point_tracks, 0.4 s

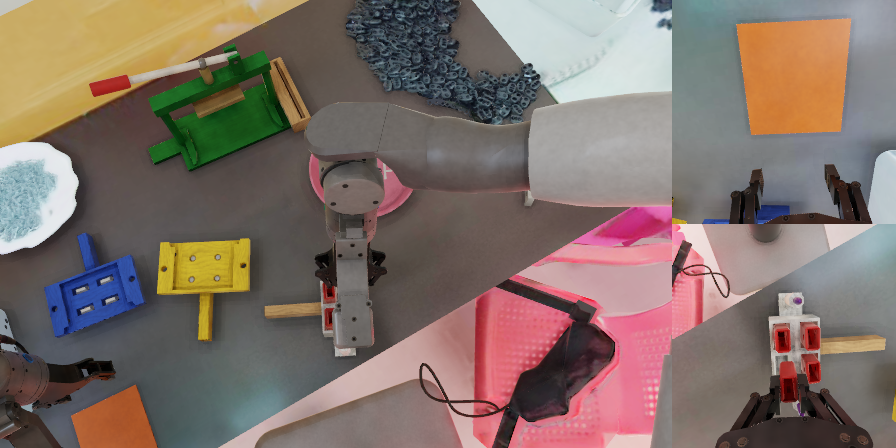R 19 83 773, 1 55 84, -100 6 -2, 16. L -343 221 790, 8 30 95, -89 45 -7, 59. Camera 855, -6 -32 -95
0: (351.1, 239.0, 0.672)
1: (363.3, 285.4, 0.773)
2: (336.7, 286.9, 0.772)
10: (35.5, 381.7, 0.676)
11: (59.1, 398.8, 0.787)
12: (112.1, 371.5, 0.793)

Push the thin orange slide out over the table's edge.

0: (346.3, 239.2, 0.679)
1: (357.7, 285.8, 0.778)
2: (342.9, 286.7, 0.779)
10: (40.0, 387.6, 0.680)
11: (58.7, 402.4, 0.790)
12: (112.8, 375.9, 0.798)
